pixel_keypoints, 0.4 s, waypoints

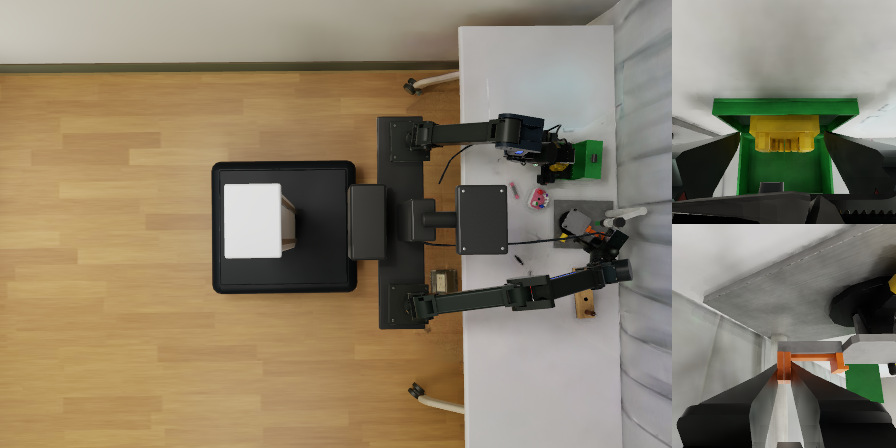R 824 43 1918, 35 -59 73, -86 -52 0, 10. L 706 -203 1970, 77 7 64, 7 -100 2, 84. Camera 1983, 2 -2 -100

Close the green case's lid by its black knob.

R761557500766523500760518500 L720392438734382449732419449
